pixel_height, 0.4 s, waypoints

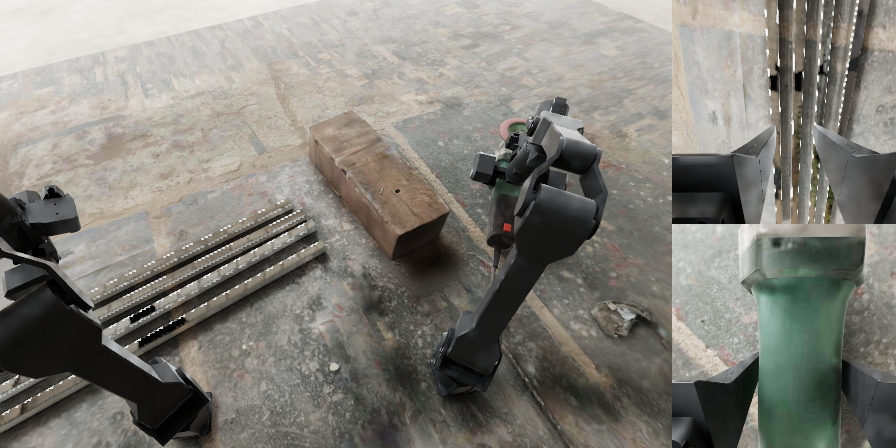R 397 645 543, 10 95 29, 94 0 -33, 60. L -458 533 283, 0 100 0, 54 0 -84, 34. Camera 709, 0 82 57, 100 -1 0

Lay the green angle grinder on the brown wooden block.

R508186073503500499460 L055265176500500500501
